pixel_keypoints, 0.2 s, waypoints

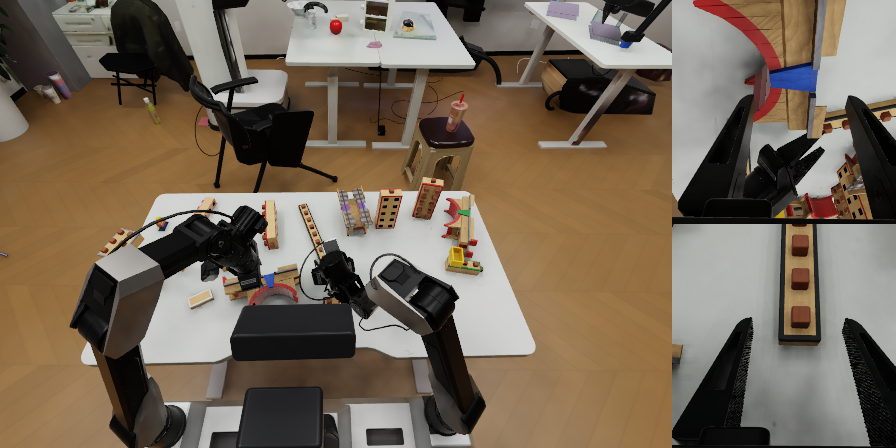R -29 105 886, -32 -33 89, 93 -28 23, 55. L -194 128 765, 11 46 88, -22 -86 47, 55. Camera 804, 1 -63 -78

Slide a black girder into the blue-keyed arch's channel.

R503582508480558508501548506 L410552508426557506430597506
